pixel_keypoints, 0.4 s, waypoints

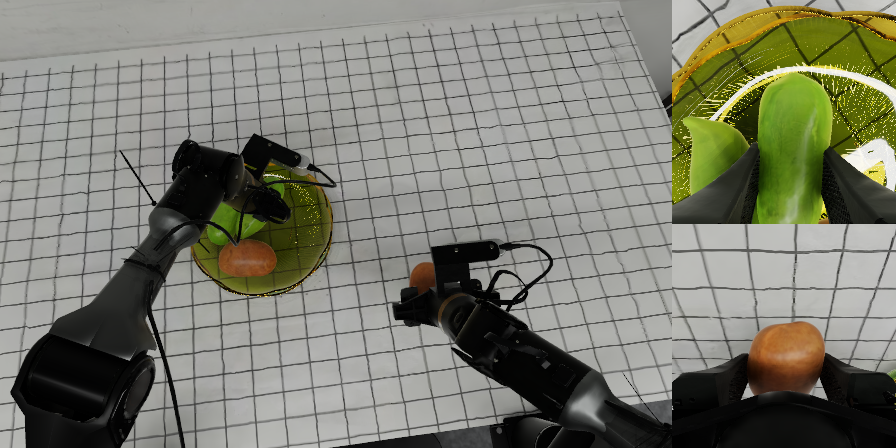R 147 107 659, -4 -5 100, -99 12 -4, 63. L -131 -37 744, 10 13 99, 89 44 -14, 36. Camera 751, 0 -32 -95

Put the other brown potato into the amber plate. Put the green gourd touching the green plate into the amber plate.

R620632500612600499578607501 L408452520438479519420467515
